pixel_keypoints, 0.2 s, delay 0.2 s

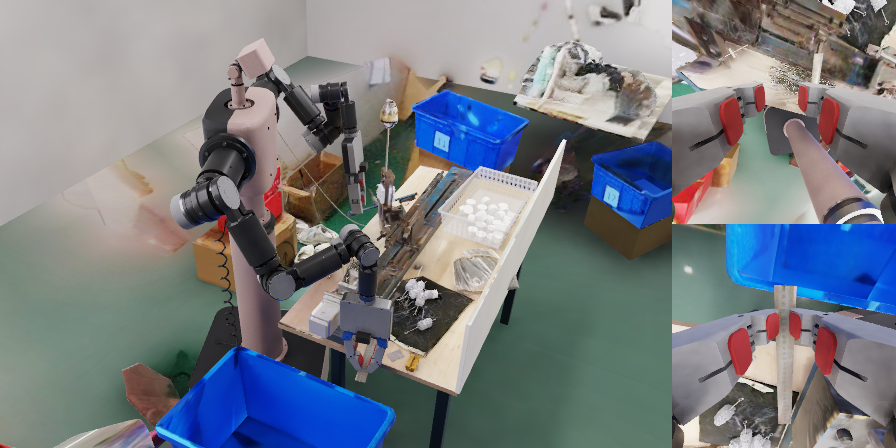R 86 424 1756, 0 83 56, -95 -17 25, 20. L 83 -60 2101, 12 90 42, -24 44 -87, 55. Camera 1346, 0 -83 -56

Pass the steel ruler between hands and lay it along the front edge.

R530670499534717499521712499 L519428500521480502525469498
